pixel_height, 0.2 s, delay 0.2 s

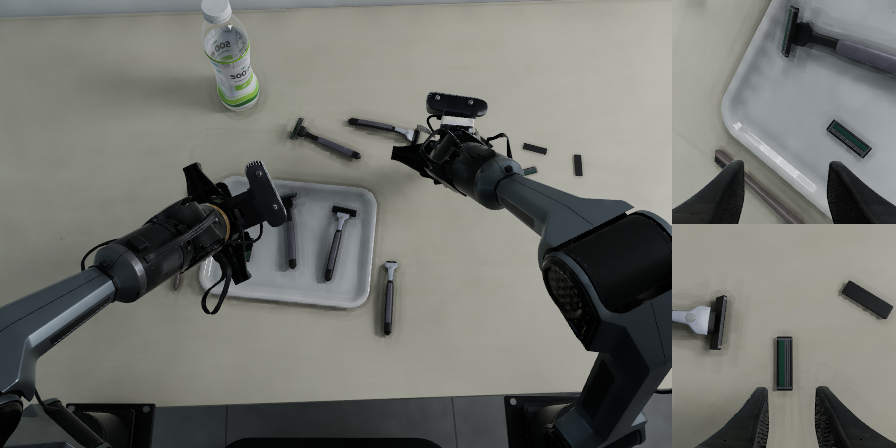R 166 814 415, 11 89 45, 98 -2 -21, 27. L -155 763 298, 2 90 43, 40 39 -83, 48. Camera 863, -1 93 36, 100 1 0

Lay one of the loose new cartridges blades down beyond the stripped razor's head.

R445152053505499501501 L230217105501500499501
